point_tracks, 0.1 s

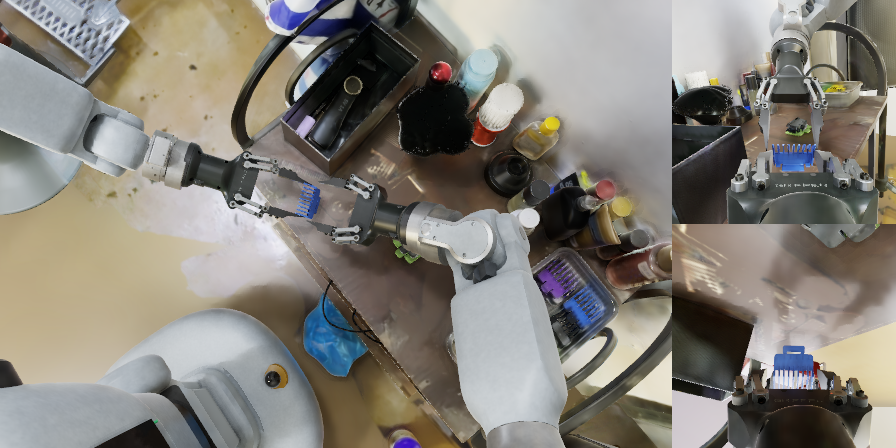R -29 -34 927, -77 -20 61, -28 96 -4, 62. L -53 -39 928, 94 28 18, -28 96 -4, 50. Camera 962, 0 -19 -98
0: (379.4, 217.4, 0.854)
1: (325.3, 178.0, 0.929)
2: (310.7, 227.1, 0.926)
10: (229.2, 177.3, 0.907)
11: (296.6, 220.8, 0.926)
12: (309.0, 178.6, 0.929)

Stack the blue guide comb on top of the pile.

0: (376.5, 217.2, 0.861)
1: (323.2, 178.2, 0.935)
2: (308.7, 227.0, 0.932)
10: (229.3, 177.2, 0.907)
11: (297.8, 217.0, 0.927)
12: (308.0, 182.3, 0.929)
